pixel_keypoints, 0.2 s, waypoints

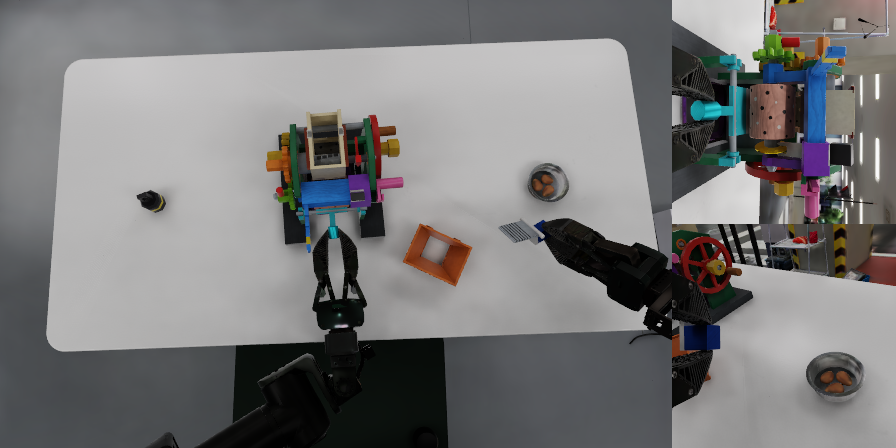R 346 15 730, -55 -43 71, 34 66 67, 24. L -4 21 806, -8 -96 25, 100 -8 0, 18. Camera 867, -1 -17 -99

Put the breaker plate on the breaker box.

R778550473701487476703503467 L504617503505517502492519502
